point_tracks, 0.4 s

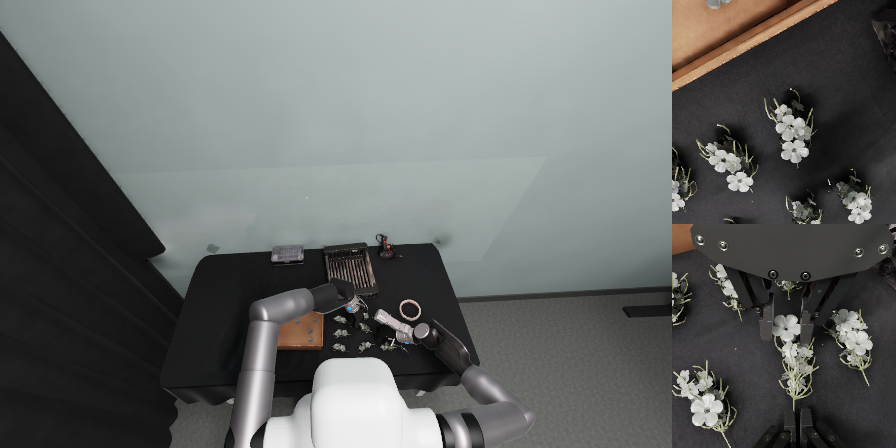R 161 464 1263, -66 20 73, 44 -69 58, 3. L 105 425 1243, 24 71 66, 44 -69 58, 19. Camera 1277, -1 -65 -76
0: (396.2, 334.3, 1.176)
1: (372.6, 334.7, 1.256)
2: (374.6, 329.7, 1.270)
10: (355.3, 309.8, 1.164)
11: (362.8, 320.6, 1.254)
12: (359.2, 328.8, 1.232)

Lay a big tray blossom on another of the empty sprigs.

0: (396.2, 334.3, 1.176)
1: (372.7, 334.3, 1.257)
2: (374.4, 330.1, 1.269)
10: (361.9, 313.0, 1.174)
11: (368.6, 324.2, 1.263)
12: (365.8, 330.9, 1.244)
